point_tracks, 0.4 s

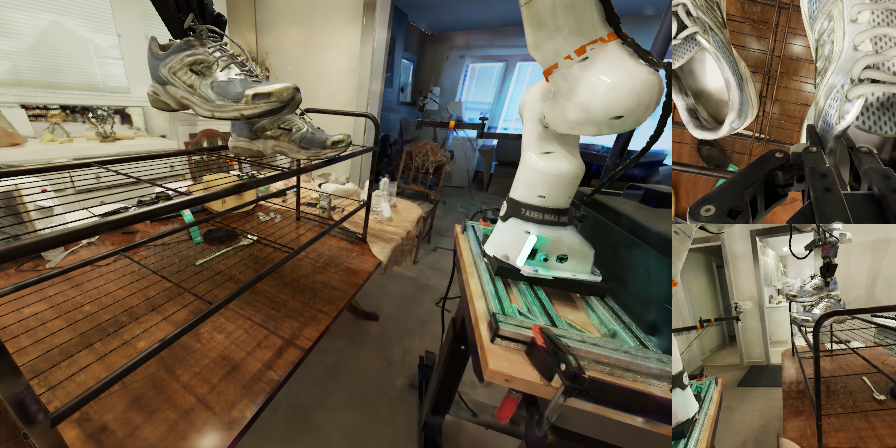R -222 -264 446, 4 93 37, -33 36 -87, 16. Camera 437, 7 -91 -41
0: (185.5, -25.4, 0.402)
1: (211.4, 67.6, 0.462)
2: (194.9, 64.1, 0.430)

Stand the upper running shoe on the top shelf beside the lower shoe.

0: (180.8, 15.7, 0.420)
1: (206.2, 99.5, 0.470)
2: (195.9, 99.2, 0.454)
